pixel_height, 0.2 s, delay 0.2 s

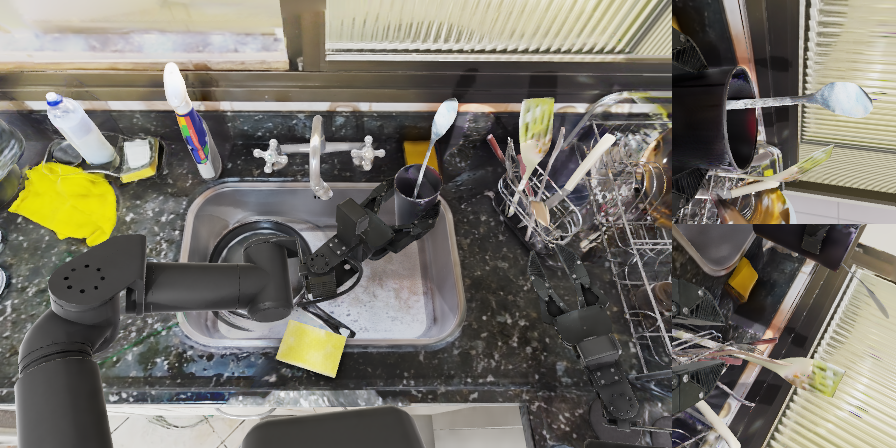R 380 689 282, -20 7 98, 86 -46 21, 35. L 166 679 395, 75 2 66, 66 -11 -74, 73. Camera 1015, 1 90 44, 100 -1 0

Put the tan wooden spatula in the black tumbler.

R551251316504501498501 L423192337500500500477
